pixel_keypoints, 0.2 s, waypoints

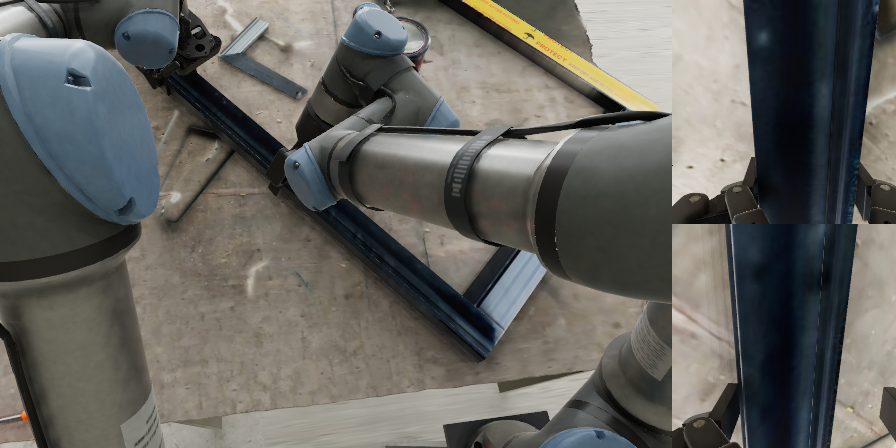R -77 -73 813, -42 54 73, -60 44 -67, 87. L -300 -275 904, -16 34 93, -68 65 -36, 59. Camera 744, 7 -42 -90

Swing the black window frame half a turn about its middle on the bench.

R464368496457425495408450488 L327200511329272520345258503
